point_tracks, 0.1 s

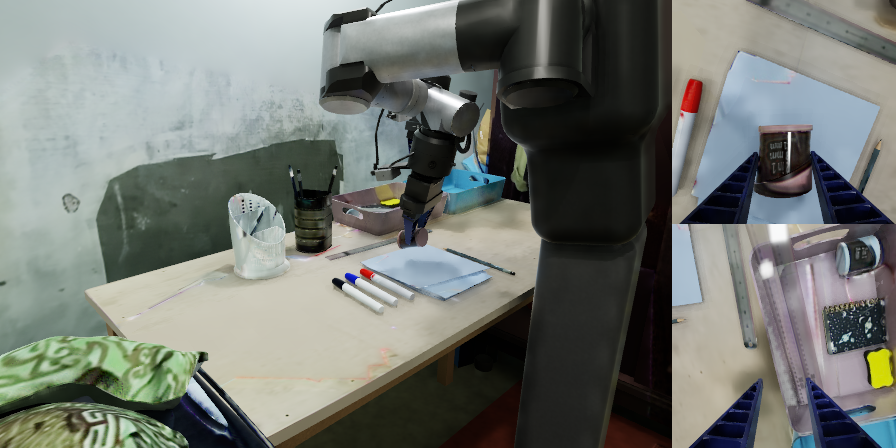R 215 -160 1310, -21 96 19, -47 -27 84, 40. L 167 25 1058, -17 84 51, 56 -34 75, 50. Camera 435, -1 -95 -32
0: (427.7, 119.1, 1.288)
1: (423.6, 165.9, 1.285)
2: (409.9, 162.2, 1.335)
10: (427.8, 186.5, 0.997)
11: (420.2, 229.9, 1.084)
12: (405.9, 241.7, 1.032)

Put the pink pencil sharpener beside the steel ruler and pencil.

0: (427.8, 119.1, 1.287)
1: (423.6, 165.9, 1.285)
2: (409.9, 162.1, 1.335)
10: (431.5, 185.0, 1.017)
11: (421.0, 229.1, 1.095)
12: (413.7, 233.4, 1.077)
